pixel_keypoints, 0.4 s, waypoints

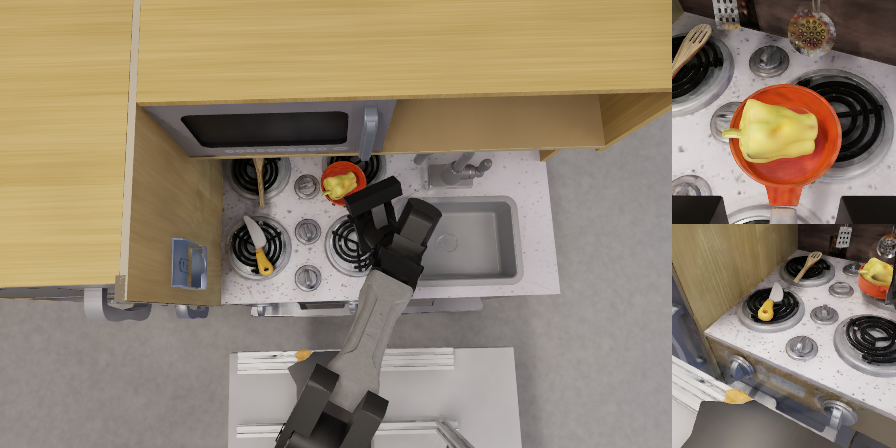R 50 -6 944, -37 -53 77, 90 -41 15, 16. Camera 995, 0 -18 -98

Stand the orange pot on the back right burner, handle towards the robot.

R531531502520469504530469499
